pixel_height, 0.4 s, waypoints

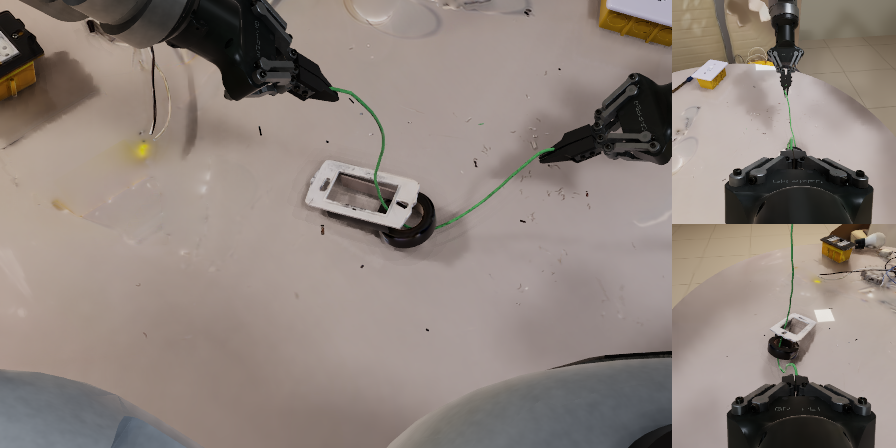R 335 743 458, -73 68 -9, -11 1 99, 2. L 94 630 434, 76 64 6, 8 0 -100, 2. Camera 868, 14 89 44, 99 -15 0

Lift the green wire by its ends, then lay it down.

R557128184500503505498 L318085251500500500498
